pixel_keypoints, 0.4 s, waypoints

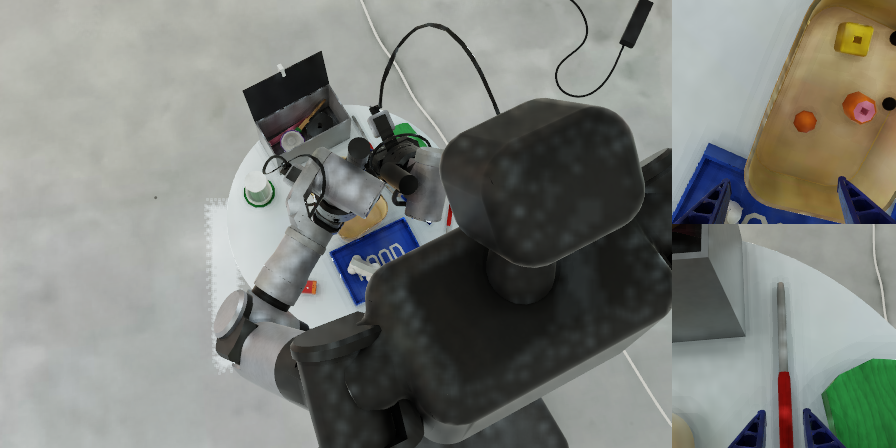R 86 -159 1425, -30 -36 88, 89 -44 13, 22. L 6 -20 1330, -5 14 99, 55 -82 14, 60. Camera 1377, 0 -28 -96

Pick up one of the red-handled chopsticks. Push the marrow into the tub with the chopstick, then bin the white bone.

R562412500533393500548382500 L526534510537530509520588501
